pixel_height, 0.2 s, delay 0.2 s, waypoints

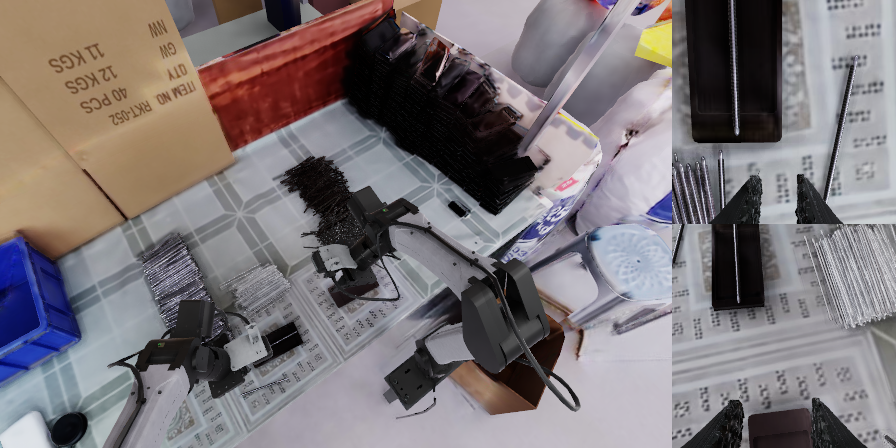R -8 742 294, -61 75 -26, -39 1 92, 36. L -195 798 126, 29 95 10, 46 -4 -89, 20. Camera 861, 0 86 51, 100 0 0

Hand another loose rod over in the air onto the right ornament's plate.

R332282119501499500499 L237384077522513458503
